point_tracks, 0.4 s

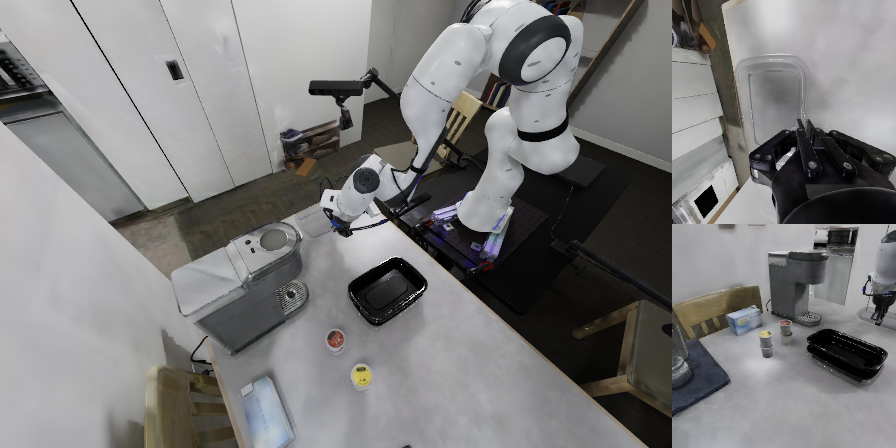R -2 15 919, -23 36 91, 49 84 -21, 11. Camera 746, 0 -66 -75
0: (343.7, 215.5, 0.811)
1: (333.4, 224.4, 0.923)
2: (337.5, 231.5, 0.916)

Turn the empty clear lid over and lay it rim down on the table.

0: (355.4, 171.3, 0.678)
1: (348.4, 196.8, 0.782)
2: (352.1, 201.1, 0.773)
